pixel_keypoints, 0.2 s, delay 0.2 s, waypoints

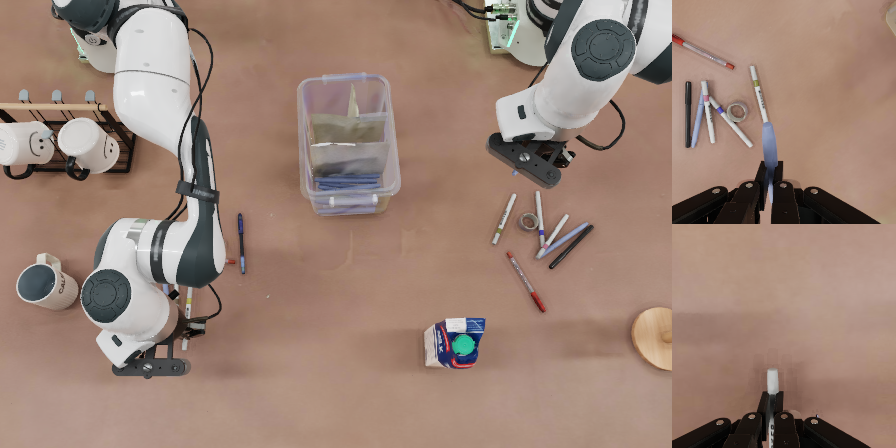R -303 220 1013, 1 36 93, -100 1 1, 8. L 347 -122 922, 10 23 97, -78 -58 22, 8. Camera 1059, -2 -35 -94

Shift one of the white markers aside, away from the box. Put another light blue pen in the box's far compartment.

R285651472315665476305664476 L630321508615369504620383503
